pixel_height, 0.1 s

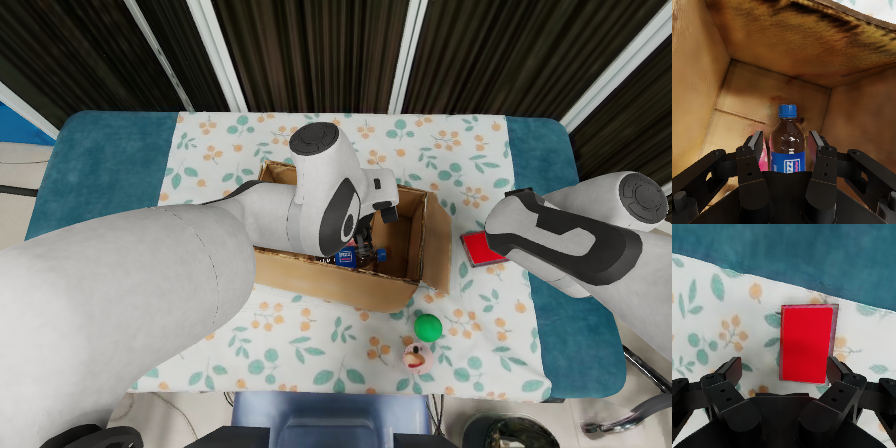R 371 734 271, -5 97 23, 22 24 -95, 85. L 61 716 244, 28 95 -10, 9 -13 -99, 48. Camera 839, -1 93 36, 100 1 0

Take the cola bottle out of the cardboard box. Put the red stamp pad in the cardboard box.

R509228105500500500500 L371239122499498498499
